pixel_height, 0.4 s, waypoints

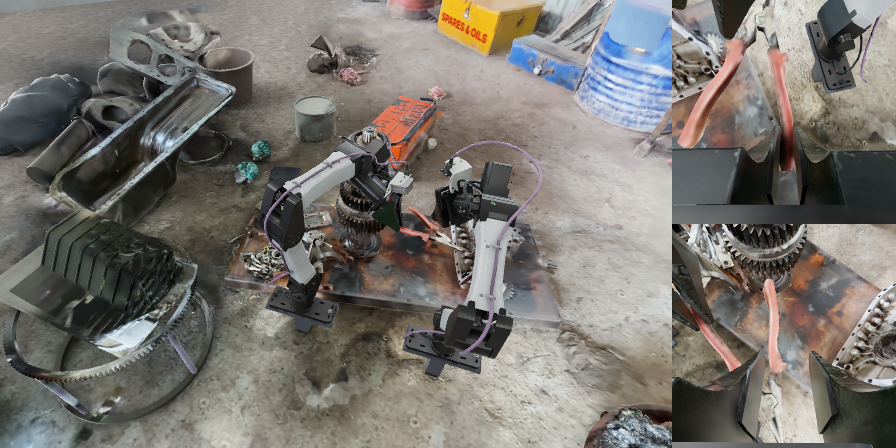R 286 682 712, -39 52 76, 88 -4 47, 41. L 178 727 708, 74 48 -47, -53 -2 -85, 13. Camera 1095, 1 72 70, 100 -1 0

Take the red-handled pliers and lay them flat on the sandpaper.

R451213446505496508501 L378229347505484509487
